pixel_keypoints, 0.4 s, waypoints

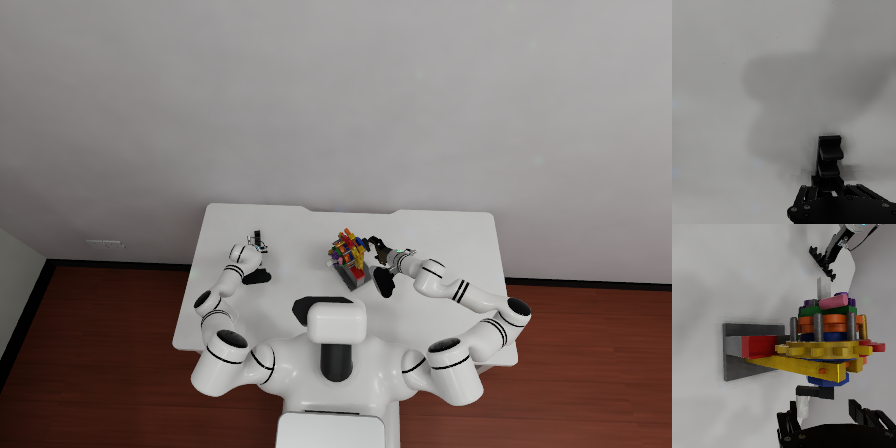R 128 82 1309, -35 -15 92, -40 -87 -29, 61. L -301 99 1515, -7 1 100, -99 11 -7, 21. Camera 1373, -2 -50 -87

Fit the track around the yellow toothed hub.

R556549500544554501533519499 L416534477418532480422531479
